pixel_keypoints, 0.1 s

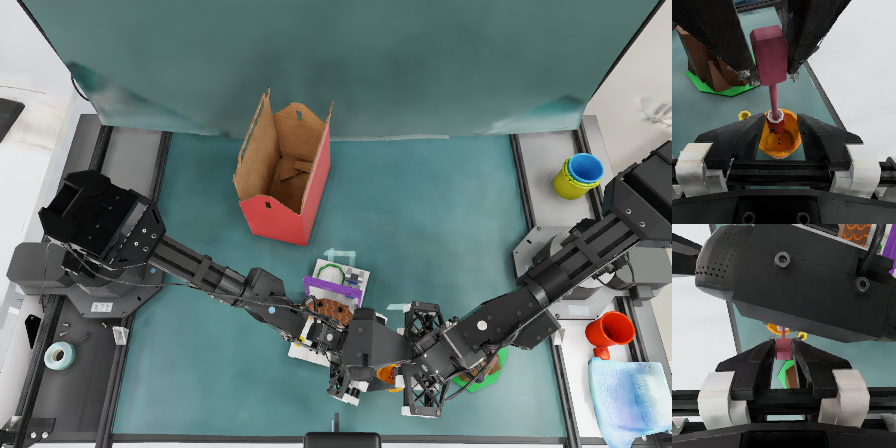R 106 218 693, -19 40 90, 8 -91 42, 15. L 98 258 771, 79 50 35, -37 85 -39, 33. Camera 906, -1 -42 -91

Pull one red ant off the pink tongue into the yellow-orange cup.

R597694500567720505568699496 L504678498553744496563695499
